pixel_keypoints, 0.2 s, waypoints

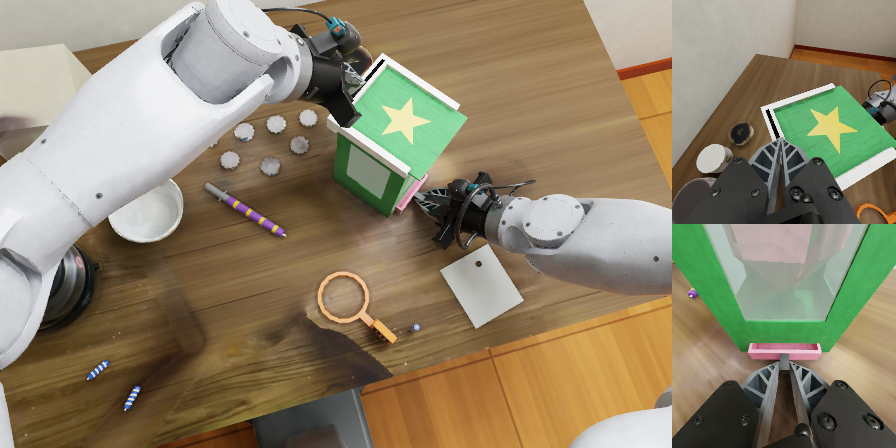R 145 -42 908, -62 -25 74, 60 -76 25, 10. L 28 -186 727, 55 -12 83, 51 83 -22, 0. Camera 870, 4 -28 -96

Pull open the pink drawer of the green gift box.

R656501497593482499599468496 L468283505524306505516289505
